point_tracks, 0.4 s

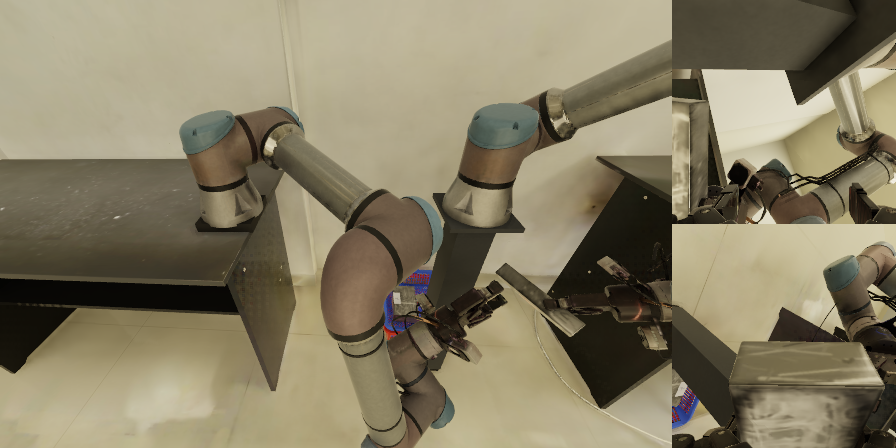R 499 197 635, -81 23 54, -58 -36 -73, 78. L 358 145 573, 79 -59 -18, -52 -48 -71, 87. Camera 1115, -3 -81 -59
0: (615.1, 303.5, 0.570)
1: (546.0, 309.4, 0.671)
2: (545.5, 303.9, 0.599)
10: (454.3, 321.0, 0.594)
11: (500.8, 283.7, 0.535)
12: (504.8, 298.9, 0.610)

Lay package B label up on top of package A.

0: (570.3, 290.1, 0.746)
1: (522.9, 300.3, 0.830)
2: (522.3, 302.8, 0.783)
10: (454.4, 321.1, 0.594)
11: (500.9, 283.7, 0.535)
12: (504.8, 299.0, 0.610)
